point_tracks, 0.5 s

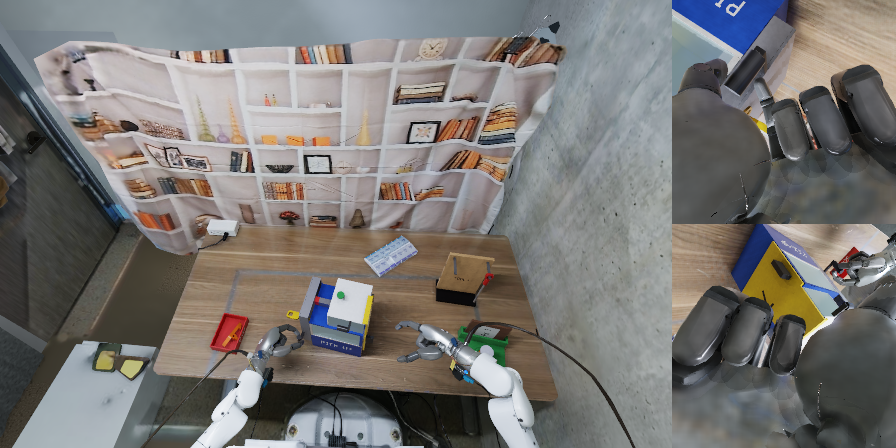R 200 368 1052, -73 51 45, -9 59 -80, 93, tips -71 -102 236, -71 -215 237, -21 -135 138, -1 -137 134, 13 -143 127. L -130 407 1244, 81 19 55, -43 -43 79, 30, tips -64 145 218, -63 185 218, -33 154 123, -15 157 118, 1 164 112. Camera 1343, -1 -64 -77
0: (437.0, 332.0, 0.998)
1: (401.4, 331.0, 1.098)
2: (403.7, 363.6, 1.007)
3: (-0.071, -0.102, 0.236)
4: (-0.071, -0.215, 0.237)
5: (-0.021, -0.135, 0.138)
6: (-0.001, -0.137, 0.134)
7: (0.013, -0.143, 0.127)
10: (268.3, 338.2, 1.178)
11: (296.9, 333.8, 1.264)
12: (301.9, 343.5, 1.224)
13: (-0.064, 0.145, 0.218)
14: (-0.063, 0.185, 0.218)
15: (-0.033, 0.154, 0.123)
16: (-0.015, 0.157, 0.118)
17: (0.001, 0.164, 0.112)

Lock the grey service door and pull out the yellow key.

0: (437.0, 332.0, 0.998)
1: (401.4, 330.7, 1.098)
2: (403.7, 363.9, 1.006)
3: (-0.071, -0.103, 0.236)
4: (-0.070, -0.214, 0.237)
10: (269.2, 338.0, 1.176)
11: (298.0, 333.3, 1.262)
12: (303.0, 343.5, 1.220)
14: (-0.063, 0.184, 0.217)
